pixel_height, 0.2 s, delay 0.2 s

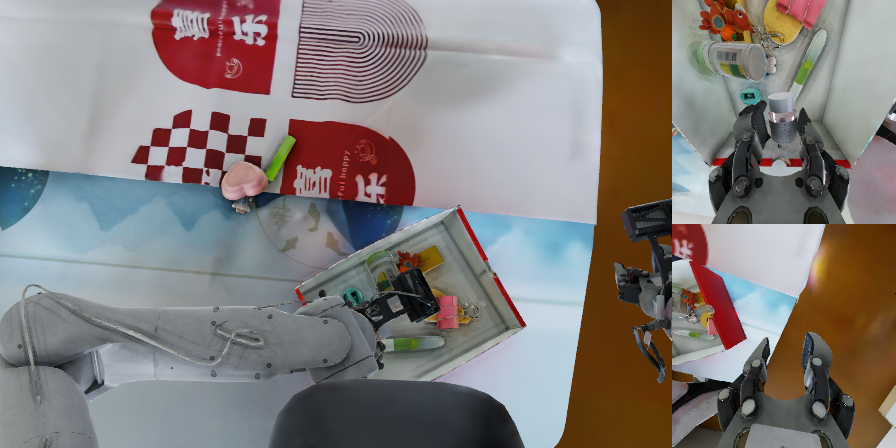R 401 1095 156, -11 87 49, 98 0 21, 46. L 48 1207 70, 22 97 11, 46 0 -89, 39. Camera 1287, 0 98 19, 100 0 0

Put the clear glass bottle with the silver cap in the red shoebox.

R637266193500500500499 L369338055500500500513
